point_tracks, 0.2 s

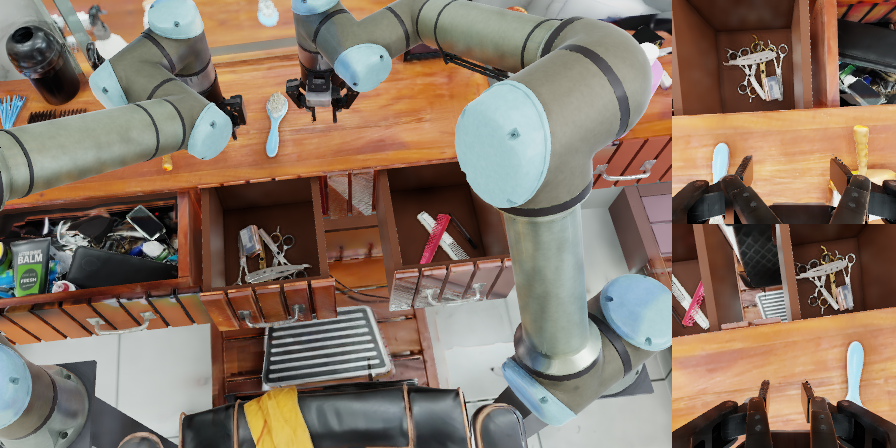R -22 -214 1272, 2 45 89, -100 -2 3, 35. L -236 -171 1249, 2 45 89, -100 5 -1, 78. Camera 1334, -2 -45 -89
0: (322.0, 73.5, 1.164)
1: (338.5, 114.1, 1.271)
2: (310.5, 113.7, 1.272)
10: (200.0, 95.4, 1.142)
11: (187.1, 135.9, 1.249)
12: (238.5, 133.2, 1.250)

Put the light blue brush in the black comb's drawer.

0: (282.6, 69.8, 1.185)
1: (302.1, 110.2, 1.291)
2: (274.6, 109.4, 1.293)
10: (158.2, 88.6, 1.147)
11: (148.9, 131.1, 1.252)
12: (200.1, 125.1, 1.256)
